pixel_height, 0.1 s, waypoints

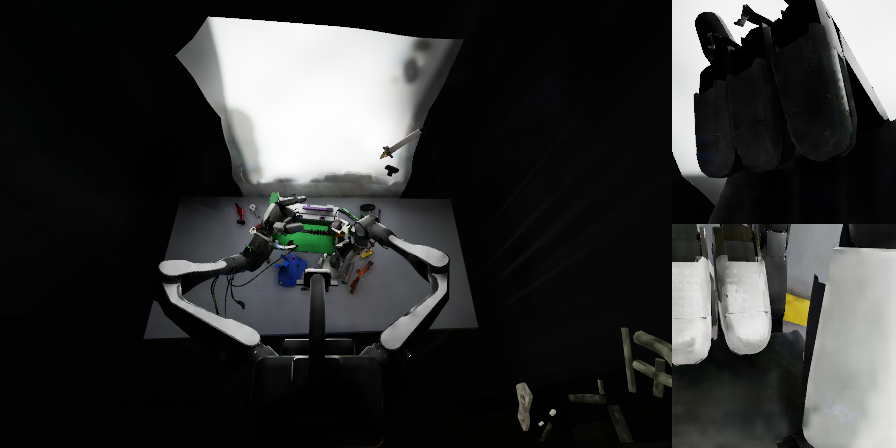R 54 1229 676, -8 50 86, 5 -86 51, 26, tips 39 100 69, 43 48 74, 26 76 4, 40 74 -8, 53 73 -26. L -90 994 625, 63 -78 8, 3 12 99, 88, tips 31 -132 73, 32 -18 78, 20 -73 12, 33 -72 -2, 47 -71 -16. Camera 1301, 2 86 51, 100 -2 0

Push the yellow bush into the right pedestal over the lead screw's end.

R342234073500500500509t500501500i500501500 L301213307500500500506t500501500i500499500
